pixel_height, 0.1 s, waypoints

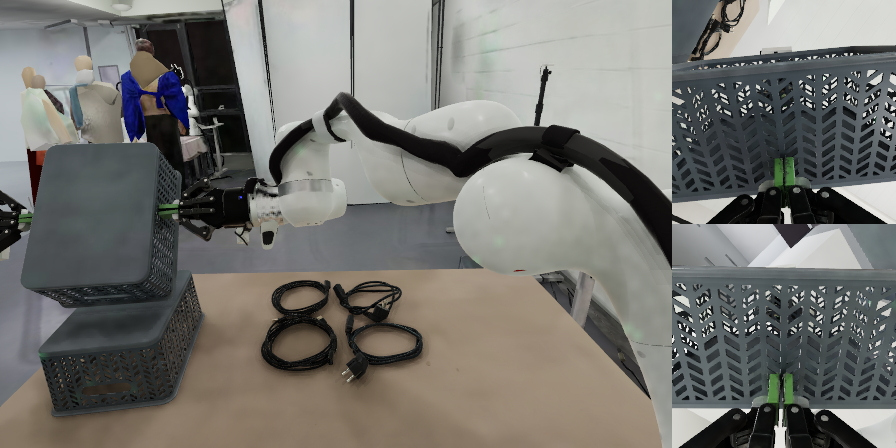R -337 226 688, -99 1 -11, 8 74 -67, 0. L -567 222 657, 99 0 12, -8 -75 66, 0. Camera 554, -1 36 93, 100 3 0

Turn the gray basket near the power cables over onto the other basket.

R162215324450501492500 L043221328450500496500
